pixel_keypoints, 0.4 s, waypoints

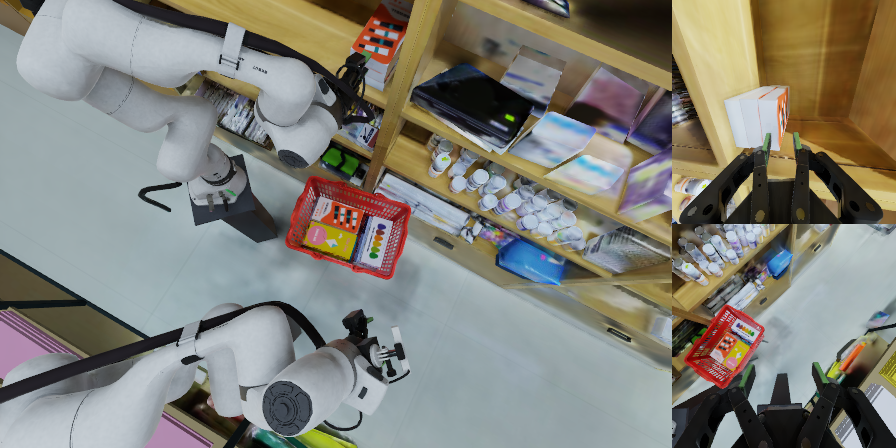R 91 267 701, 46 7 88, 28 93 -22, 90. L 72 -410 778, 48 -80 36, 9 -37 -93, 40. Camera 782, 0 -22 -97

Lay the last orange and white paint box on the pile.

R518696500532639499547707501 L499322495523266507521284479
